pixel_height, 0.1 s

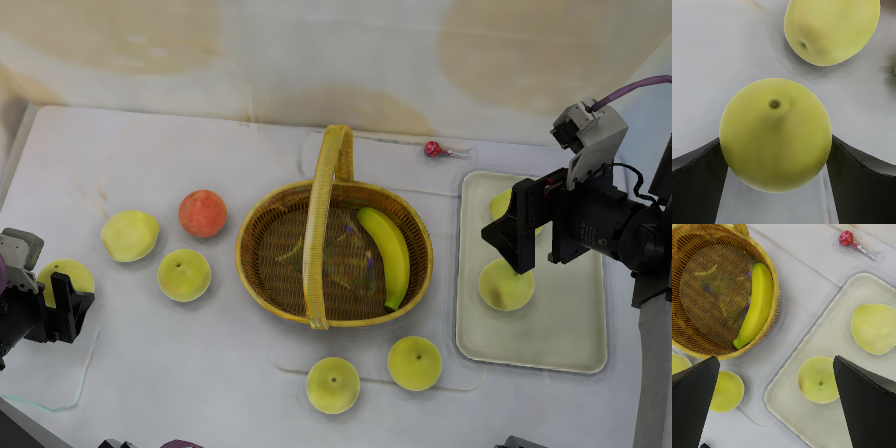R 218 619 282, -51 58 63, 84 20 50, 86. L -362 810 250, 25 55 79, 96 -7 -25, 68. Camera 864, 2 92 40, 100 -2 0

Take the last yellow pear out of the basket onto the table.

R519216245500500500501 L074297041502502497487
